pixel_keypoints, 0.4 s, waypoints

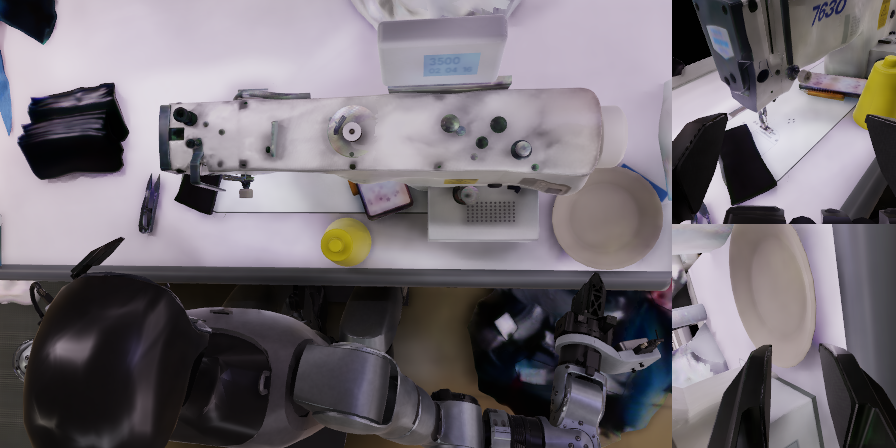R 352 85 762, 35 -77 53, -7 54 84, 25. L -259 58 724, 73 -68 5, 69 73 -1, 81. Camera 863, -15 0 -99

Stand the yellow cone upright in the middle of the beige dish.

R719723484727569435725613498 L239658500333608500279521500
